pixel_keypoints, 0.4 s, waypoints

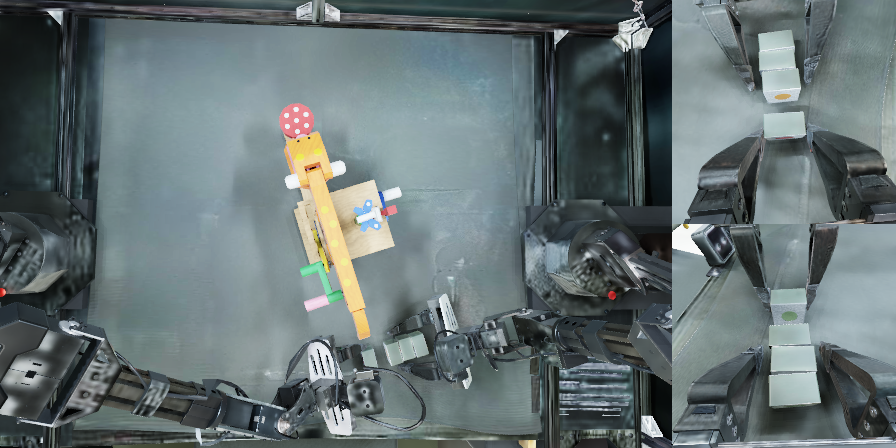R 109 217 822, -87 28 41, -27 -96 7, 54. L 50 235 815, 64 -15 76, 24 97 -1, 36. Camera 846, 6 -5 -100

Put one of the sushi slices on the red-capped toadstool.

R648671451583724454570655455 L473757441524720448521702448
